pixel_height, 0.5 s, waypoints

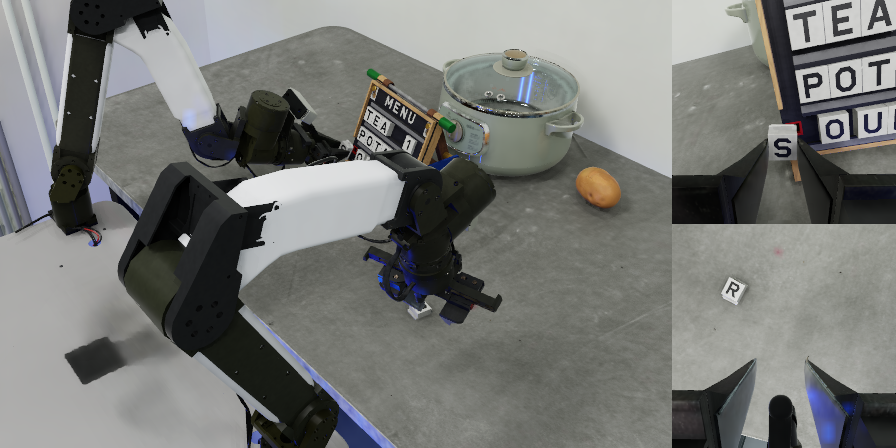R 121 635 649, 19 94 27, 82 0 -57, 37. L 6 670 1081, 78 35 51, 48 17 -86, 21. Camera 736, 0 61 79, 100 0 0

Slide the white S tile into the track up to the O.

R435312101500500500500 L340148069500500499488
